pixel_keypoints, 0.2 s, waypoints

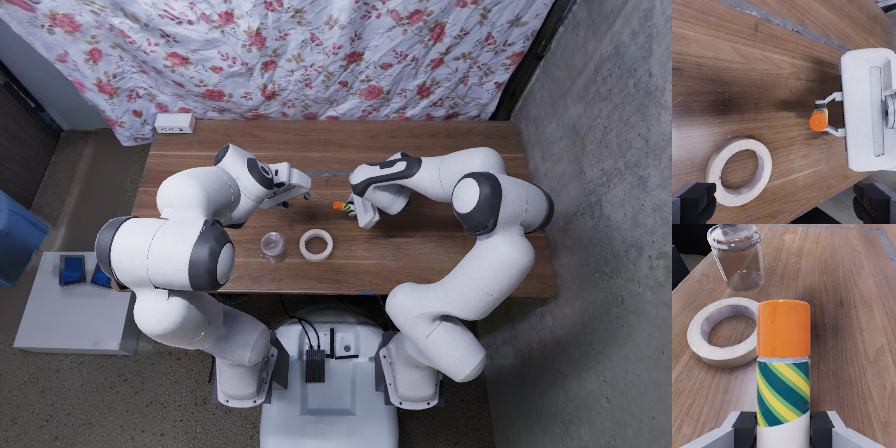R 51 -55 1330, -57 45 69, -16 -88 45, 26. L -124 -72 1213, 61 37 70, 79 -27 -54, 78. Camera 1257, -1 -46 -89

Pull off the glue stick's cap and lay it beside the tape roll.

R540457494514487494514472491 L446439519486455511465470515
